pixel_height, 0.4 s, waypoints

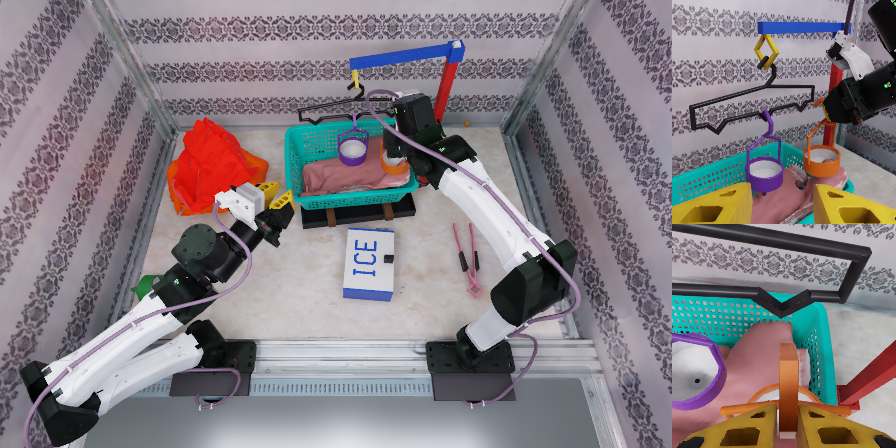R 135 629 596, -6 57 82, 99 -6 12, 7. L -110 570 395, 58 -10 81, 81 -5 -59, 26. Camera 945, -1 87 50, 100 2 0

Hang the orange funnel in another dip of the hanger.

R396128319508499507493 L282192374500500500499
